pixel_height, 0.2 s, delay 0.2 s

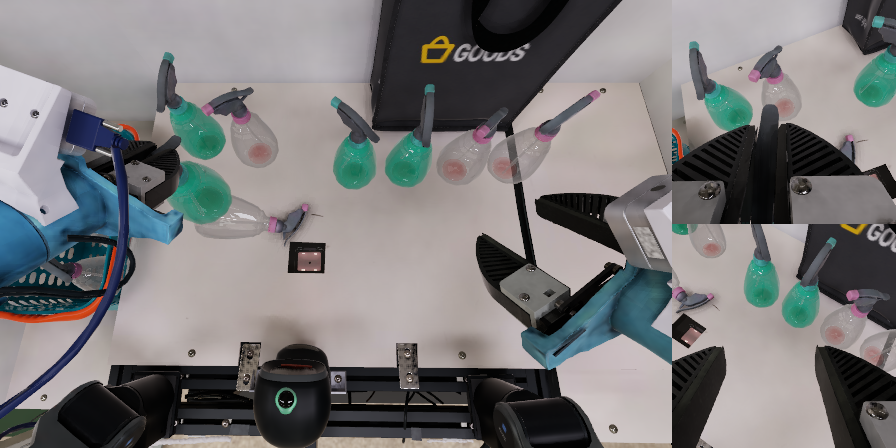R 176 287 77, -33 70 64, 84 -9 53, 60. L -200 299 162, 18 66 73, 93 13 -34, 12. Camera 583, -1 96 28, 100 1 0

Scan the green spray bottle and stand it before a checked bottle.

R466241273507469498501 L201187278505541505488
